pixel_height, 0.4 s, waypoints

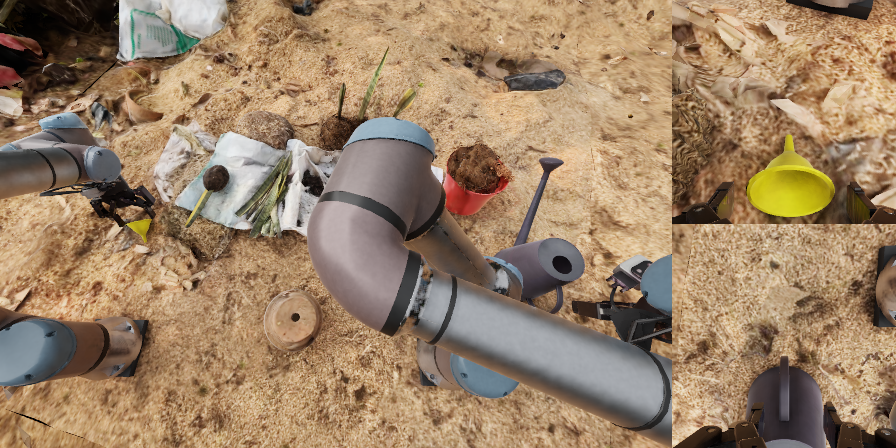R 506 566 49, 1 98 20, -100 0 6, 52. L -624 759 323, 14 87 -48, -96 0 -29, 88. Camera 788, -1 93 38, 100 1 0

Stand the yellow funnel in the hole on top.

R591307221500500500499 L140222026500500500499
